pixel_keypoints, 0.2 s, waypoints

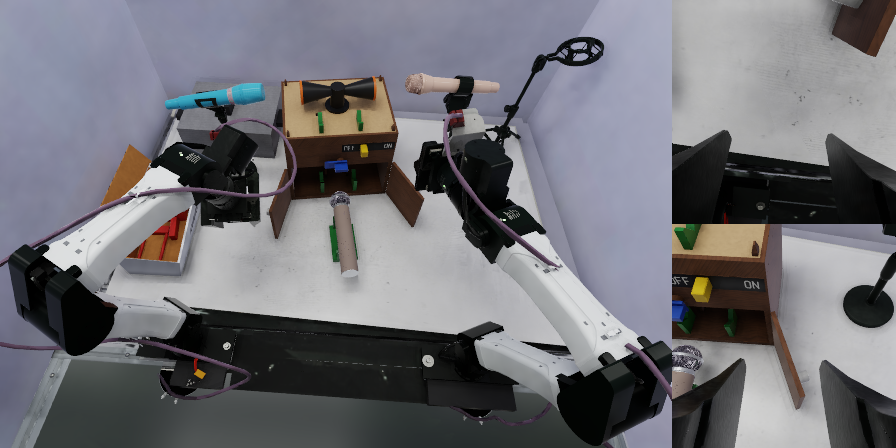R 193 -127 754, -18 -67 72, 98 -13 13, 50. L -214 -9 796, -5 12 99, 100 -6 6, 64. Camera 849, 2 -53 -85

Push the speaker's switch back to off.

R628473488579433495612420500 L388480500423492500381495500
